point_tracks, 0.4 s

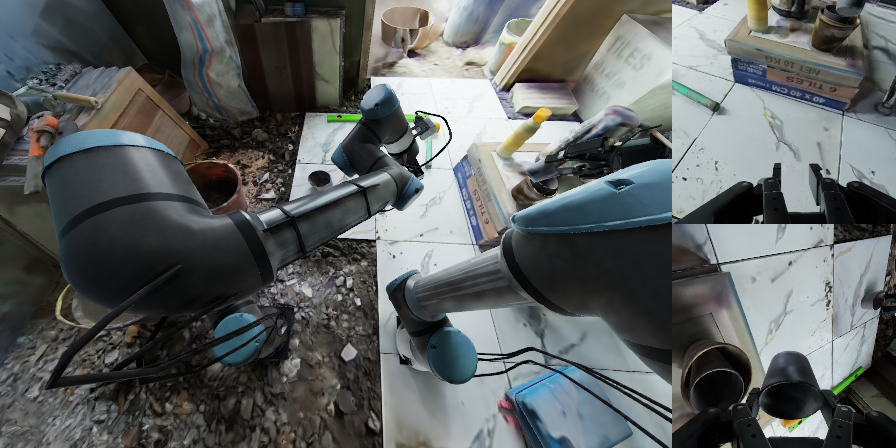R 620 -166 537, -40 -11 91, -81 -42 -41, 64. L 270 -166 629, 59 31 75, 22 83 -52, 31. Camera 758, -1 -42 -91
0: (629.8, 156.3, 0.427)
1: (558.1, 173.5, 0.554)
2: (547.8, 157.4, 0.519)
10: (405.3, 153.2, 0.540)
11: (420.2, 179.7, 0.616)
12: (413.3, 169.1, 0.643)

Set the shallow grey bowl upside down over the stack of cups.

0: (638.6, 150.8, 0.418)
1: (580.4, 163.9, 0.537)
2: (564.8, 162.9, 0.538)
10: (372.4, 148.1, 0.623)
11: (375.8, 178.5, 0.711)
12: (367.1, 171.5, 0.736)
